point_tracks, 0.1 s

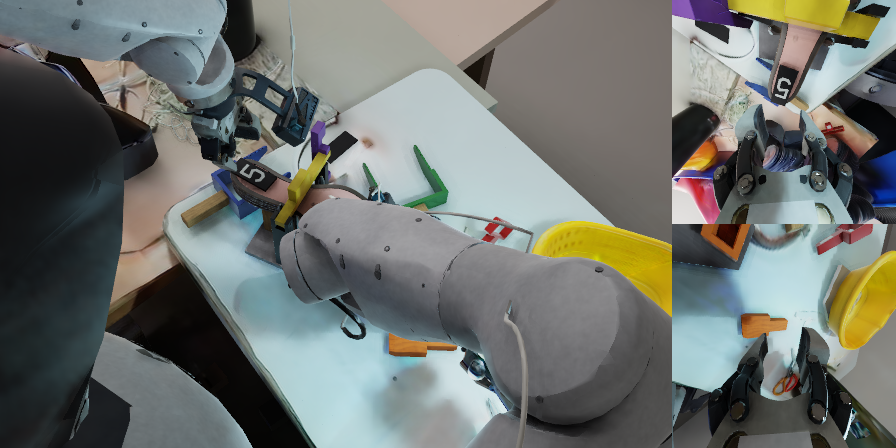R 111 98 939, 43 27 86, 87 -36 -33, 40. L -135 -96 996, 13 46 88, -25 87 -42, 44. Camera 986, 0 -54 -84
0: (388.4, 282.5, 0.836)
1: (402.6, 309.4, 0.949)
2: (445.6, 294.0, 0.929)
10: (211.2, 98.4, 0.890)
11: (228.2, 172.6, 0.983)
12: (243.0, 132.9, 1.009)

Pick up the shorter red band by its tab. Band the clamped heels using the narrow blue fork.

0: (401.4, 276.8, 0.848)
1: (412.7, 292.0, 0.965)
2: (456.8, 289.0, 0.941)
10: (183.2, 117.7, 0.897)
11: (217.6, 184.0, 0.992)
12: (219.9, 141.8, 1.017)
